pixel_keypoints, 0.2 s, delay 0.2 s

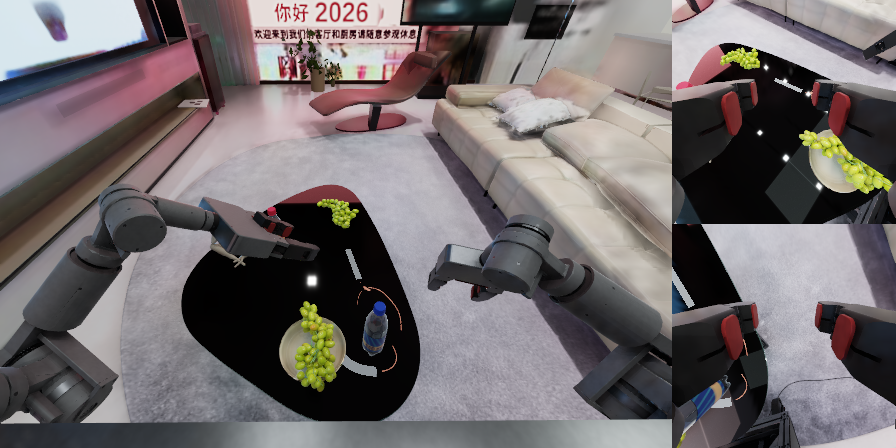R 362 199 836, 13 42 90, 95 21 -23, 106. L -110 50 814, 53 19 83, 65 54 -54, 106. Base. Camera 843, 0 -76 -65

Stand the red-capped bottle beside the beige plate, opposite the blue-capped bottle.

R629583500 L416494576454515588430490565 B500500500
